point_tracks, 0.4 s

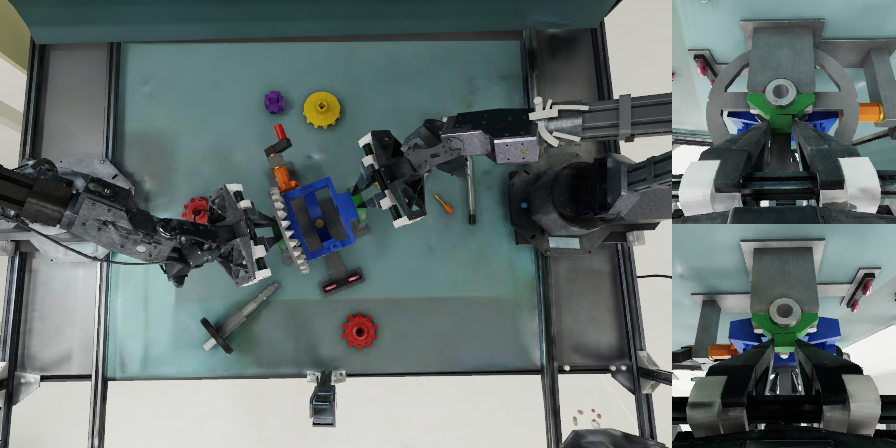R 45 -44 683, -55 34 76, 36 92 -15, 19. L -104 13 673, 55 -4 83, -35 -92 18, 19. Camera 797, 2 -16 -99
0: (410.7, 166.0, 0.591)
1: (358.0, 187.6, 0.686)
2: (366.6, 208.5, 0.680)
10: (217.5, 236.4, 0.573)
11: (270.8, 220.8, 0.677)
12: (278.2, 242.4, 0.670)

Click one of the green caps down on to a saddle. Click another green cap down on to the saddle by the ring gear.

0: (410.7, 166.0, 0.592)
1: (359.1, 190.2, 0.685)
2: (365.5, 205.8, 0.681)
10: (217.7, 236.8, 0.577)
11: (271.7, 223.9, 0.679)
12: (277.3, 240.3, 0.674)
